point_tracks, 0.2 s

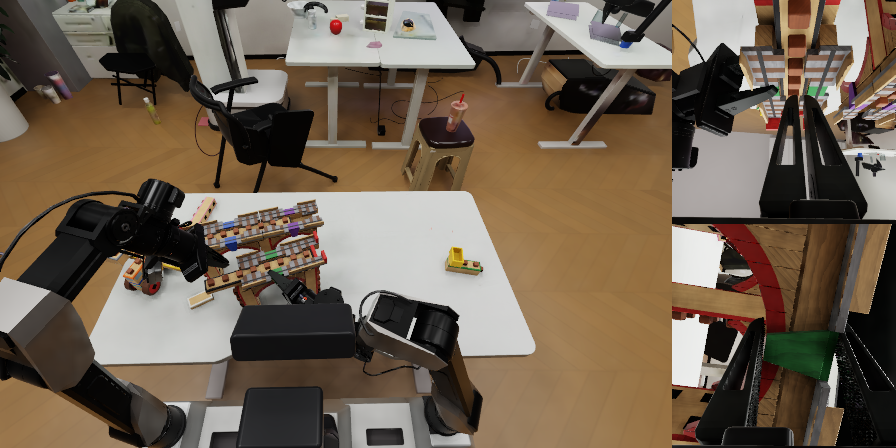R -143 126 707, -77 -49 41, -10 -53 -84, 41. L -241 82 644, 47 40 78, -34 -74 58, 3. Camera 804, 1 -63 -78
0: (313.0, 308.6, 0.659)
1: (278.4, 282.5, 0.733)
2: (271.4, 272.6, 0.682)
10: (172.6, 242.9, 0.550)
11: (222.5, 258.3, 0.651)
12: (223.8, 267.0, 0.637)

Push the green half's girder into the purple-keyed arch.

0: (313.1, 308.6, 0.659)
1: (276.2, 279.5, 0.716)
2: (273.9, 276.2, 0.699)
10: (177.8, 241.6, 0.552)
11: (226.5, 257.8, 0.653)
12: (227.7, 266.4, 0.639)
